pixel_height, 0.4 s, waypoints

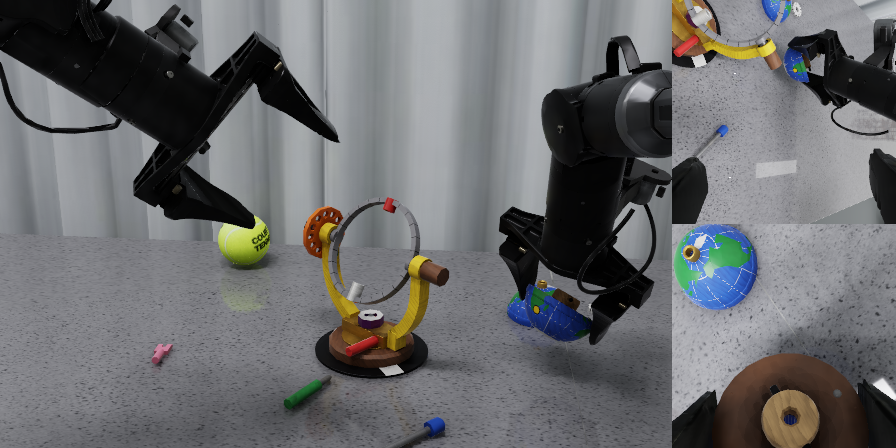R 217 321 709, 7 90 43, 71 26 -65, 73. L -43 157 590, 72 60 34, 65 -76 -5, 87. Camera 391, 0 32 95, 100 0 0

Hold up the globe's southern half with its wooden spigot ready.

R593333065487522512460 L304172232497499494501
